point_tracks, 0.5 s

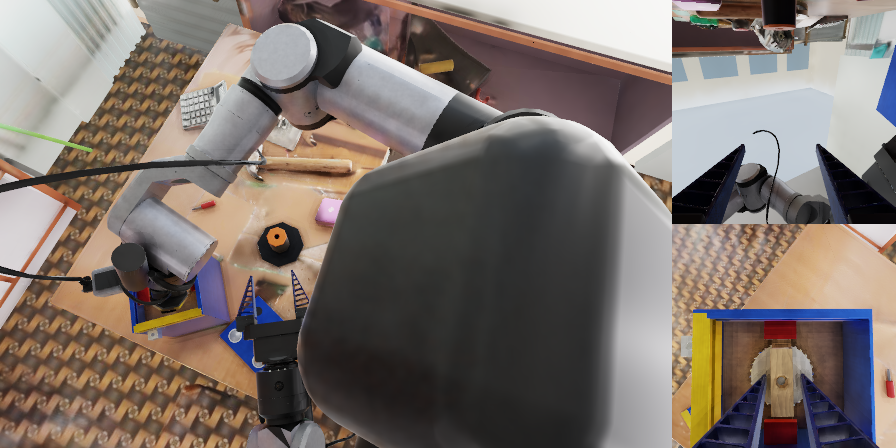R -319 119 725, -41 40 82, -28 -91 31, 36. L -118 101 709, -14 -94 32, -99 13 -5, 75. Camera 889, 0 -32 -95
0: (171.8, 267.3, 0.627)
1: (170.8, 300.9, 0.717)
2: (166.5, 272.7, 0.734)
10: (278.4, 345.3, 0.671)
11: (247.1, 281.9, 0.706)
12: (297.7, 274.9, 0.711)

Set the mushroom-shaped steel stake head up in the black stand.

0: (164.5, 264.0, 0.601)
1: (164.1, 299.3, 0.691)
2: (159.8, 269.9, 0.708)
10: (278.4, 345.3, 0.671)
11: (247.0, 281.9, 0.706)
12: (297.7, 274.8, 0.711)
